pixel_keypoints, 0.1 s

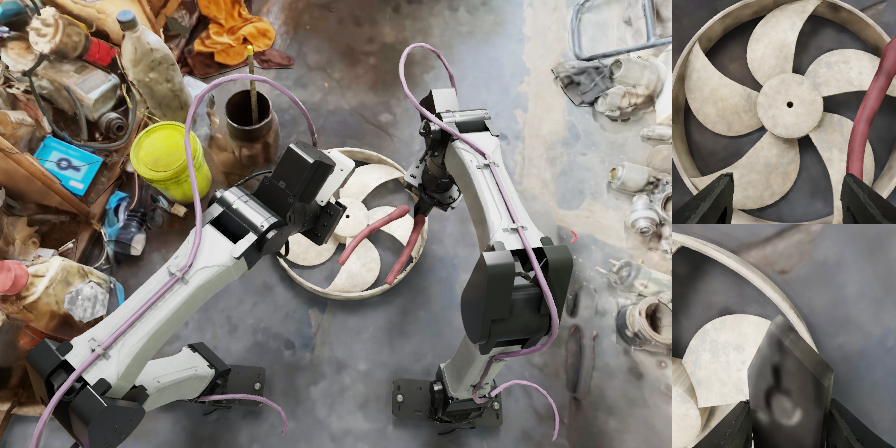R 178 -50 838, 4 32 95, 83 51 -21, 32. L -21 -32 727, 32 -14 94, 81 54 -20, 49. Camera 898, 1 -38 -92

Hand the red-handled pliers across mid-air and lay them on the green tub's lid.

R588410479575448479584457486 L473497507513512510478477511
